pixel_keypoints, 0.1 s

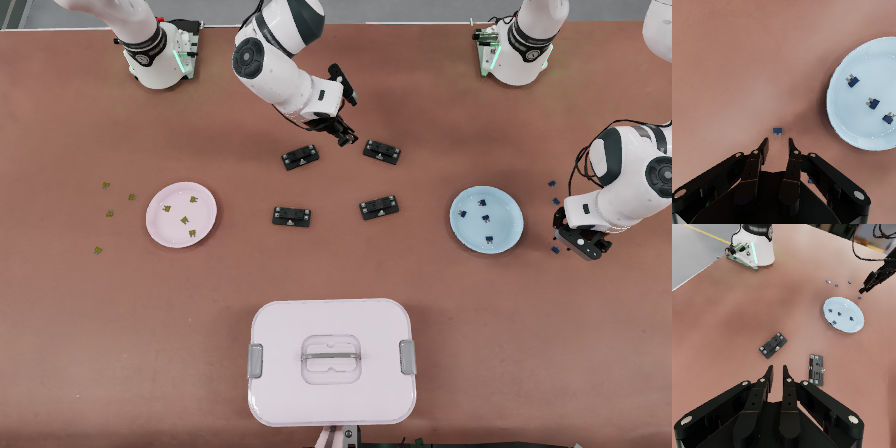R 34 -212 1000, 53 19 83, 41 80 -44, 18. L 560 40 1025, 2 35 94, -71 -65 26, 35. Camera 1034, -2 -35 -94

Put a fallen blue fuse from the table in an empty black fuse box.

R500341513524364508531376509 L754499500719515499736535501
